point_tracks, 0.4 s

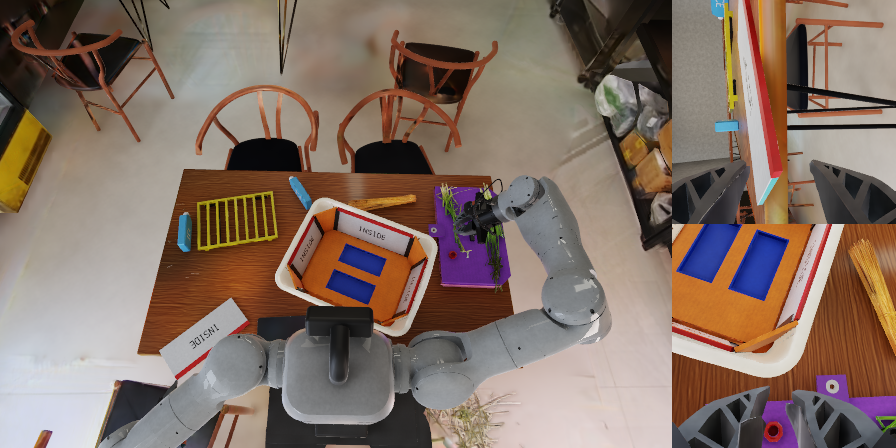R 357 11 1180, -48 30 82, 11 -91 40, 16. L -478 490 1216, 10 -72 68, -1 69 73, 35. Camera 1305, -2 -47 -89
0: (491.5, 214.5, 1.081)
1: (458.7, 233.3, 1.173)
2: (458.6, 222.0, 1.187)
10: (161.0, 430.3, 1.134)
11: (179.3, 391.0, 1.236)
12: (174.2, 383.8, 1.196)

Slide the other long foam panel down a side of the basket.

0: (491.5, 214.4, 1.081)
1: (458.6, 233.2, 1.173)
2: (458.5, 222.0, 1.187)
10: (162.5, 428.3, 1.143)
11: (180.1, 388.7, 1.243)
12: (174.8, 382.0, 1.202)
